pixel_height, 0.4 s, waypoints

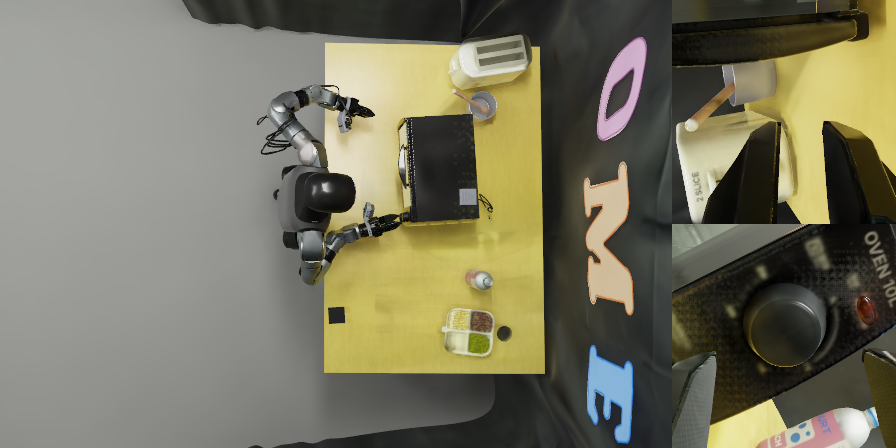R 253 1849 41, 95 -10 28, 3 -90 -44, 53. L 165 1872 407, 90 38 -23, -37 93 10, 14. Camera 1988, 2 100 2, 100 -2 0

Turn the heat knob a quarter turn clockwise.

R397220140499499499499 L371115115500500500501
